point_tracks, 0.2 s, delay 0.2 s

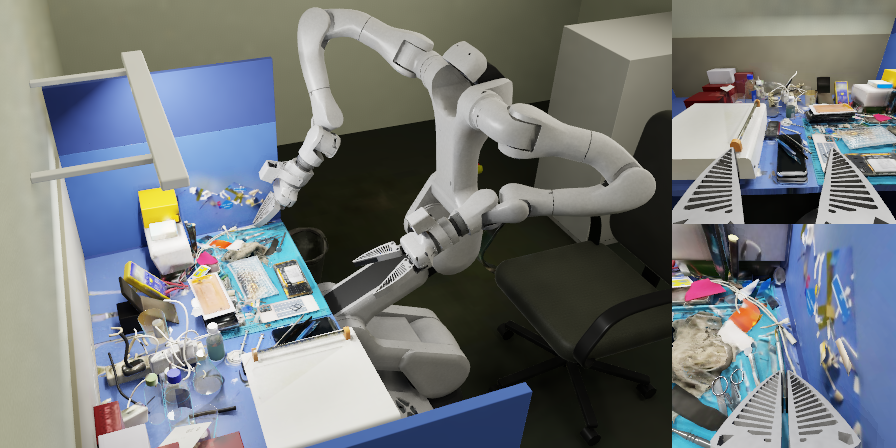R -237 -5 2140, -59 69 42, -20 -63 75, 4. L 76 130 1699, -86 50 -4, -34 -52 78, 119. Camera 1228, 0 -83 -56
0: (280.0, 194.3, 2.090)
1: (258.6, 224.8, 2.131)
2: (257.7, 219.8, 2.150)
10: (410.2, 252.9, 1.703)
11: (357.0, 261.7, 1.753)
12: (378.4, 295.1, 1.644)

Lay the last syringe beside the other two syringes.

0: (280.5, 183.0, 2.043)
1: (258.0, 212.7, 2.091)
2: (257.2, 208.2, 2.105)
